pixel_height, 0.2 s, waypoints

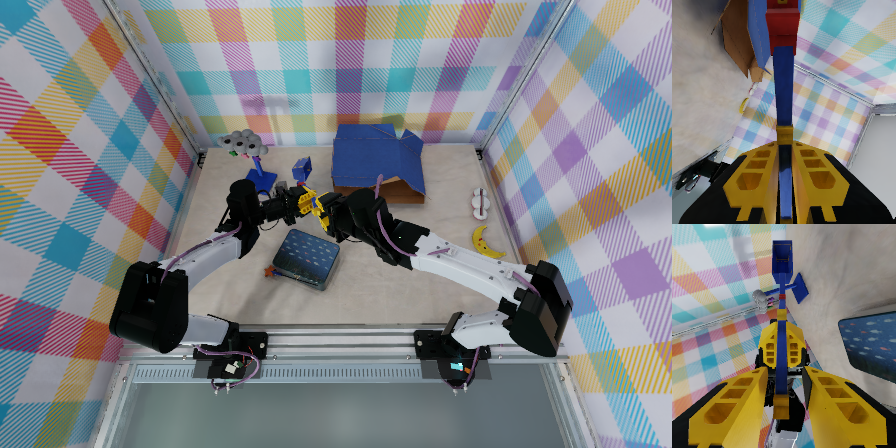R -46 594 394, -70 38 61, 11 90 -43, 35. L -74 618 447, 90 11 42, -9 -90 43, 11. Camera 850, -1 86 51, 100 2 0

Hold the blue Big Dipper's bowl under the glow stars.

R318206257501500502501 L312197232500500500489
